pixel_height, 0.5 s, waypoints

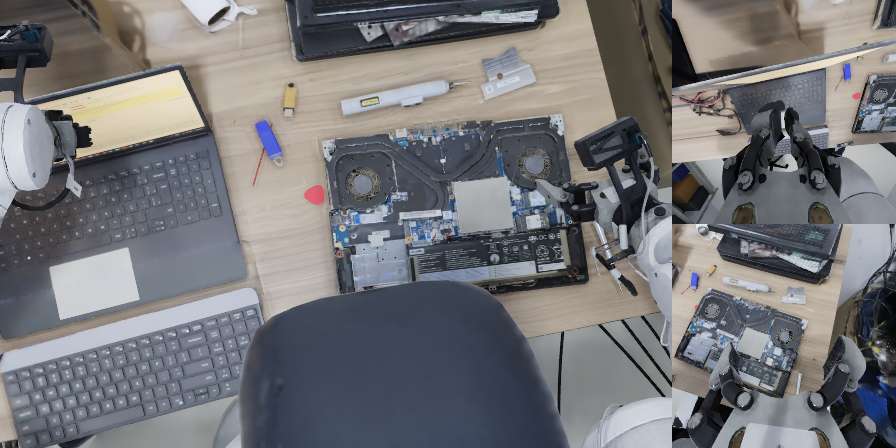R 308 1036 252, -37 61 71, 89 1 45, 120. L -318 958 263, -2 95 33, 100 0 7, 0. Camera 1216, 0 99 16, 100 0 0

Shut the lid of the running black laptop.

L055054239501498500499
